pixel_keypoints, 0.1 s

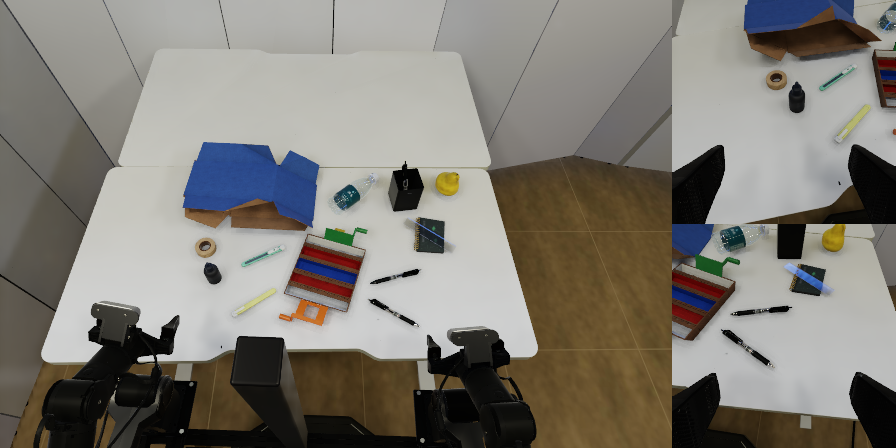R 234 226 804, -8 -30 95, 99 -10 5, 91. L -358 182 791, 6 -33 94, 98 18 0, 89. Camera 997, 3 -54 -84

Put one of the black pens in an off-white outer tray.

R637697518587662517632640520 L294660521354629518309605526
